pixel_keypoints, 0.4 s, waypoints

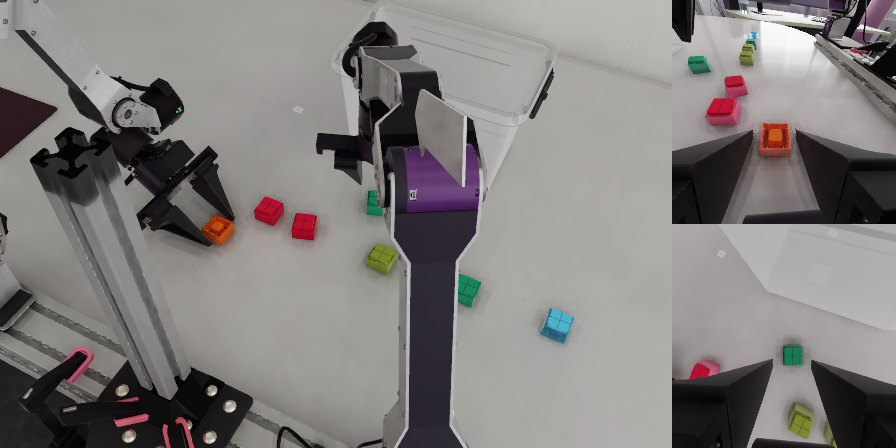R 60 -63 923, 3 43 90, 99 9 -7, 48. L -171 4 932, 70 69 18, -51 66 -55, 52. Camera 735, 0 -64 -76

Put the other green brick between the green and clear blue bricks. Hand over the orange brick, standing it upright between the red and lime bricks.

R544401554516460547565465548 L319416500367527501395481499
